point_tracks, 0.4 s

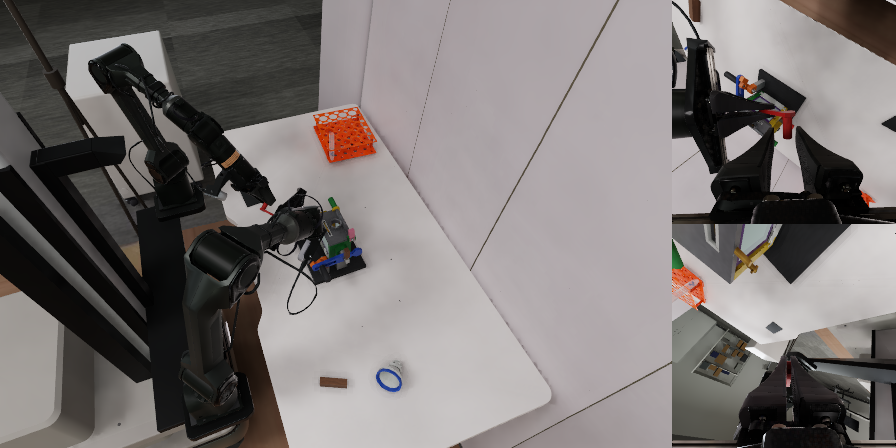R -147 -15 1039, -41 -5 91, -46 87 -16, 5. L -177 -62 1041, 54 65 54, -59 -17 79, 26. Camera 959, 0 -63 -78
0: (293.4, 220.1, 0.930)
1: (280.8, 214.0, 1.041)
2: (276.2, 222.4, 1.037)
10: (235.5, 165.8, 0.976)
11: (263.0, 198.7, 1.059)
12: (271.3, 200.8, 1.023)

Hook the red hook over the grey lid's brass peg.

0: (293.4, 220.1, 0.930)
1: (280.4, 214.8, 1.041)
2: (276.6, 221.6, 1.038)
10: (235.4, 166.2, 0.978)
11: (262.9, 199.0, 1.060)
12: (270.8, 201.0, 1.026)
